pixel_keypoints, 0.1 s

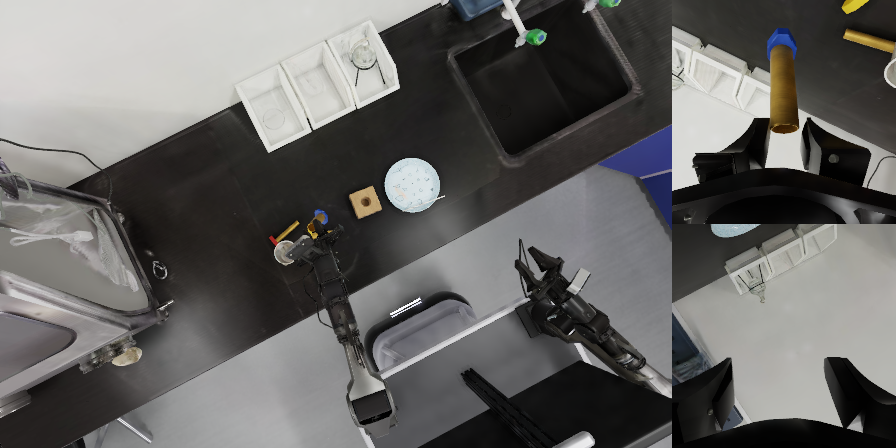R 501 89 972, -65 -74 15, -69 50 -52, 61. L -67 10 1035, -26 -69 67, -72 60 34, 26. Camera 1237, 0 -9 -100

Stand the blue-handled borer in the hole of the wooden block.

R720594472689532468681555462 L495554491483502476487496481
